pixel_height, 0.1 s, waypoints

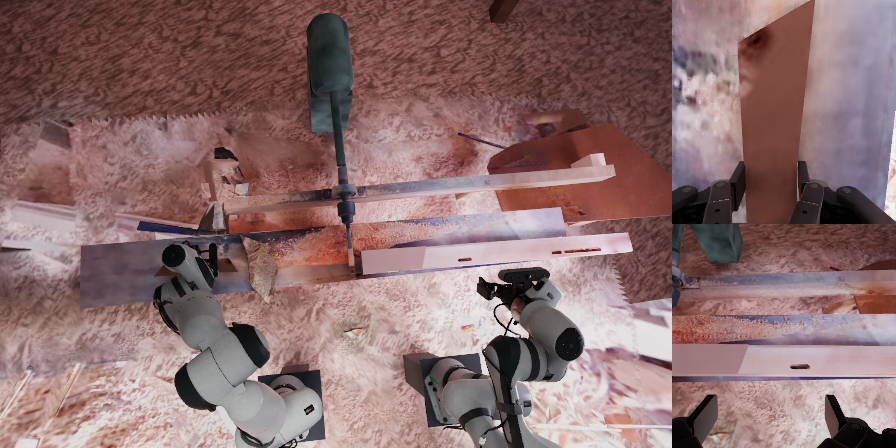R 536 1188 71, -4 88 46, 100 0 8, 90. L -422 1563 132, -4 100 -1, 9 0 -100, 46. Camera 1585, 5 98 19, 100 -6 0

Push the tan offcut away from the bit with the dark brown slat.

L200266017500502498460
